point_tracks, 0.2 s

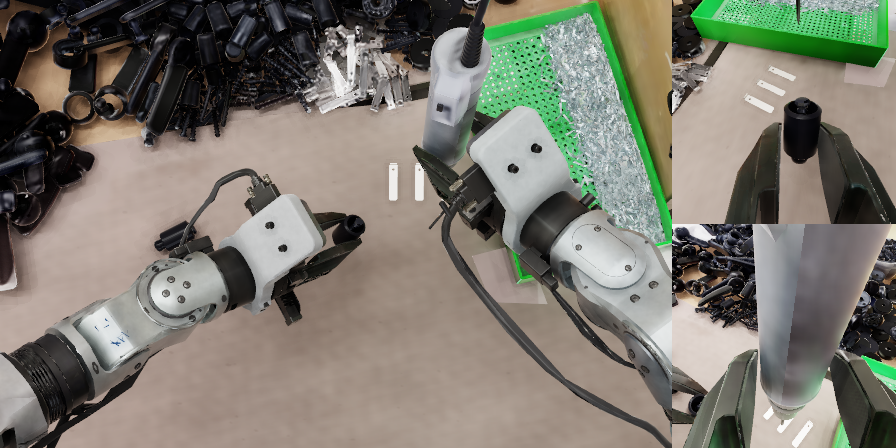R 84 -65 695, -59 -59 56, 76 -64 13, 38. L 6 9 791, 80 -30 53, 46 86 -21, 19. Camera 852, -6 -22 -97
0: (561.4, 232.6, 0.628)
1: (418.2, 162.4, 0.691)
2: (475.0, 114.7, 0.698)
10: (223.7, 280.4, 0.728)
11: (354.0, 253.9, 0.787)
12: (332.8, 214.6, 0.795)

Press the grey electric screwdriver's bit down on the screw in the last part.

0: (583.1, 207.7, 0.624)
1: (461.2, 110.5, 0.683)
2: (482.8, 94.5, 0.685)
10: (223.6, 278.8, 0.724)
11: (332.8, 258.1, 0.807)
12: (322.0, 238.8, 0.812)
